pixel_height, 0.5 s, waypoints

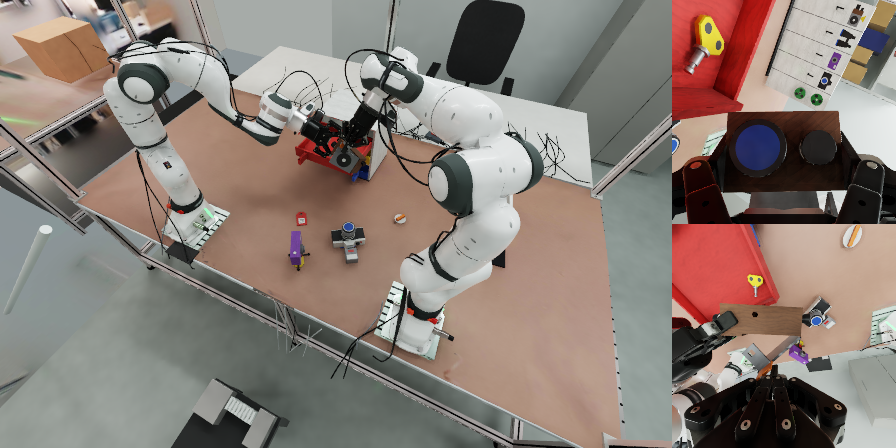R 32 668 820, -50 84 -21, 59 16 -79, 0. L 28 739 911, 86 39 -33, 48 -85 21, 73. Camera 1069, 0 81 59, 100 0 0

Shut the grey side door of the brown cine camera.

R345145390498501498500 L343149330500500501460
